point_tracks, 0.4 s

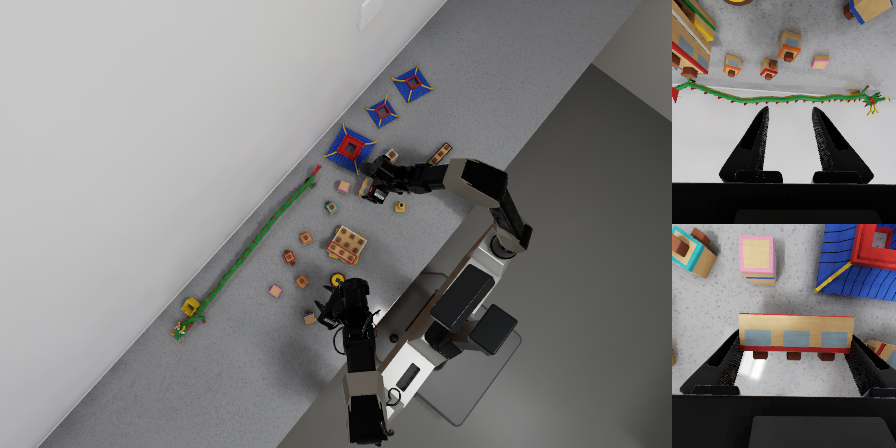R 113 -131 1286, -46 -5 88, 40 -90 16, 95. L -40 205 1130, -54 -21 82, -52 84 -13, 45. Camera 1303, 0 -17 -99
0: (392.0, 182.5, 1.180)
1: (363.6, 199.7, 1.277)
2: (377.2, 168.5, 1.295)
10: (345.7, 311.4, 1.032)
11: (316.3, 305.0, 1.125)
12: (328.2, 285.5, 1.134)

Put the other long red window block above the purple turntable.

0: (392.0, 182.9, 1.176)
1: (366.2, 195.1, 1.276)
2: (375.6, 175.3, 1.290)
10: (345.7, 311.4, 1.032)
11: (316.2, 305.0, 1.125)
12: (328.2, 285.3, 1.134)
